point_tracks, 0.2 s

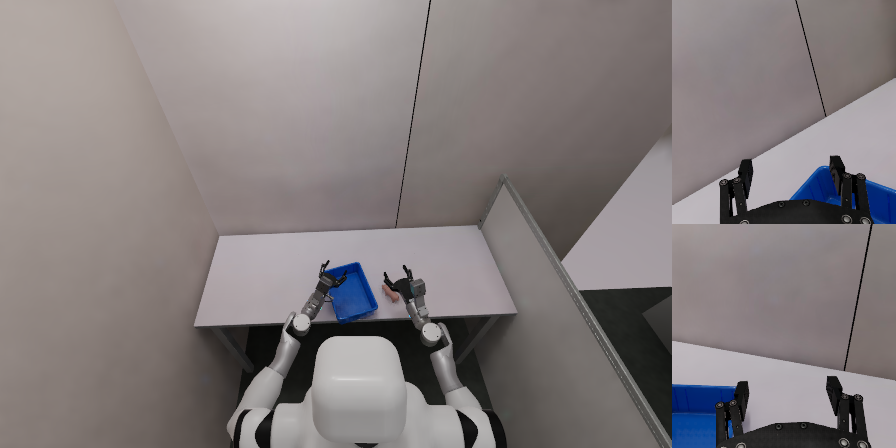R 228 183 1179, -33 -73 59, 94 -32 13, 72. L 1 174 1215, 47 -69 55, 87 48 -14, 72. Camera 1222, -3 -66 -75
0: (410.1, 299.1, 1.108)
1: (384.2, 275.8, 1.173)
2: (406.2, 267.6, 1.185)
10: (321.3, 292.6, 1.149)
11: (346.5, 273.8, 1.209)
12: (326.3, 262.2, 1.222)

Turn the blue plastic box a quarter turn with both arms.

0: (410.0, 299.5, 1.105)
1: (382.8, 277.8, 1.171)
2: (404.2, 268.6, 1.187)
10: (321.0, 292.1, 1.151)
11: (346.3, 274.1, 1.212)
12: (326.3, 262.4, 1.227)
